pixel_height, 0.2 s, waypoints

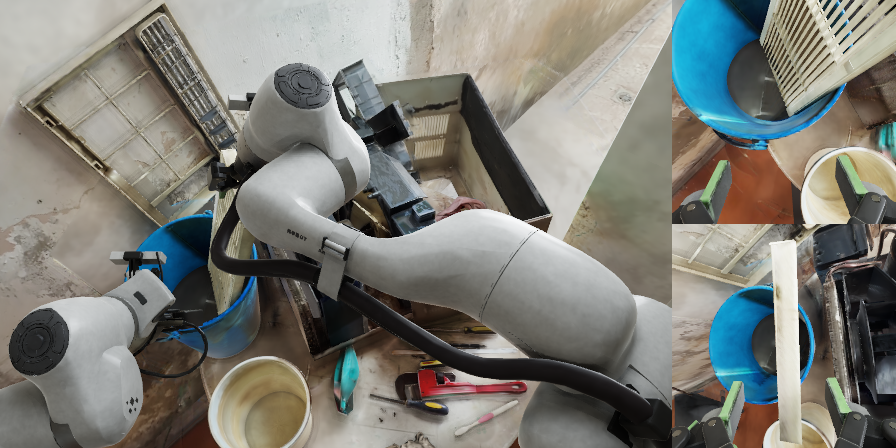R -223 640 521, -45 85 25, 88 38 29, 75. L -365 758 335, -2 89 46, 100 2 1, 91. Camera 1140, -7 82 56, 100 9 0

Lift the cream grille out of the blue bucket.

R239200455500500501499
